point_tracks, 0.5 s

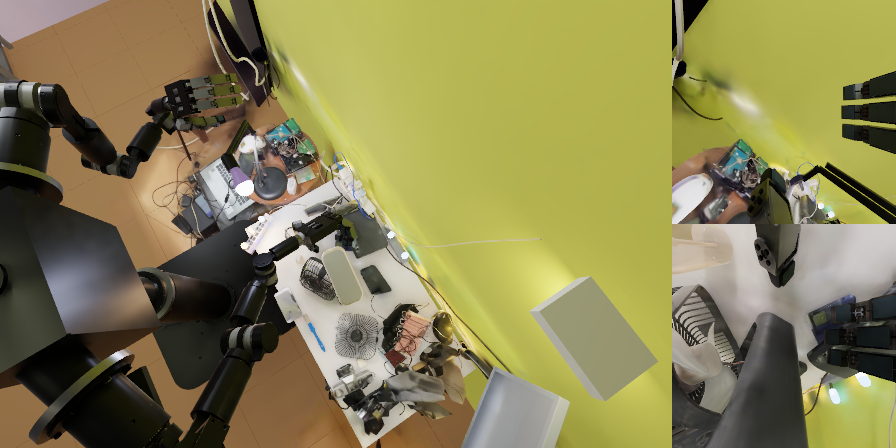R -36 88 1271, 20 82 53, -98 20 6, 81, tips -112 -53 139, -129 -134 122, -109 -163 138, -86 -183 130. L -381 -396 1122, 65 -25 72, 54 -51 -67, 114, tips -112 41 144, -161 174 130, -136 197 129, -109 216 121. Camera 1278, 0 -26 -97
0: (319.7, 221.1, 1.207)
1: (339.4, 244.1, 1.268)
2: (314.0, 249.2, 1.274)
3: (-0.112, -0.053, 0.139)
4: (-0.129, -0.134, 0.122)
5: (-0.109, -0.163, 0.138)
6: (-0.086, -0.183, 0.130)
10: (190.9, 108.3, 1.036)
11: (231.1, 93.2, 1.078)
12: (219.0, 122.5, 1.167)
13: (-0.112, 0.041, 0.144)
14: (-0.161, 0.174, 0.130)
15: (-0.136, 0.197, 0.129)
16: (-0.109, 0.216, 0.121)

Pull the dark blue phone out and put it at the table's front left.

0: (313.2, 222.2, 1.204)
1: (331.8, 245.8, 1.268)
2: (306.3, 249.3, 1.274)
3: (-0.111, -0.054, 0.138)
4: (-0.132, -0.137, 0.120)
5: (-0.109, -0.163, 0.137)
10: (191.0, 108.0, 1.035)
11: (231.3, 92.9, 1.076)
12: (219.1, 122.2, 1.165)
15: (-0.135, 0.196, 0.130)
16: (-0.109, 0.215, 0.122)
